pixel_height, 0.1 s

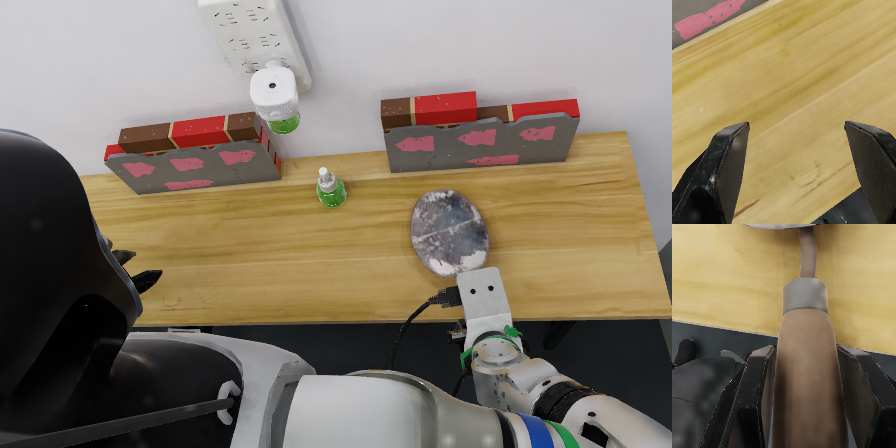R 53 689 189, -8 82 56, 99 0 13, 31. L -412 623 281, 41 67 62, 83 0 -55, 55. Camera 717, -17 88 45, 98 20 0

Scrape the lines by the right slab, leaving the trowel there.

R477350036504499501469 L142265094500500500501
